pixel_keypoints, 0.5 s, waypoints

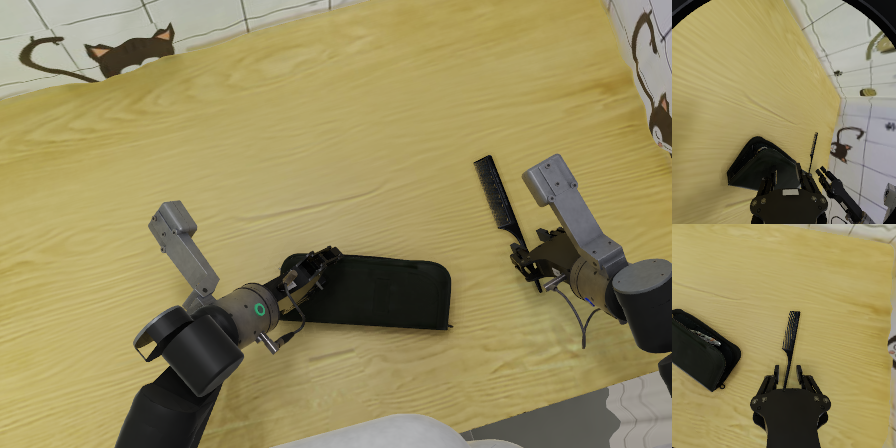R 248 25 1058, -24 -19 95, 88 -46 13, 31. L -15 54 1022, 50 -25 83, 54 -66 -53, 37. Camera 1078, 0 -27 -96

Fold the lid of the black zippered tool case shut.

R738559508675539507712511507 L431614502499543501473590503
